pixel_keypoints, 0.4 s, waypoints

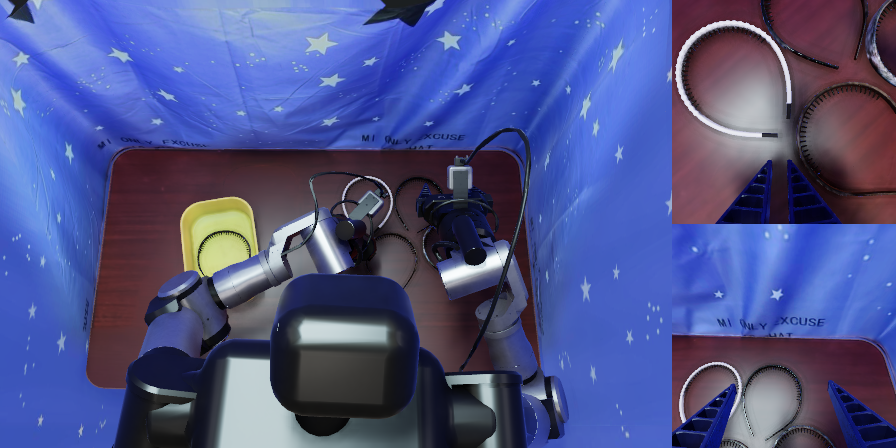R 223 -78 1214, -5 -59 80, 100 -6 2, 79. L 54 28 1344, 30 -5 95, 76 62 -21, 15. Camera 1339, 0 -32 -95

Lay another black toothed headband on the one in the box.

R636481495603429496649430494 L522530510543531509529515510
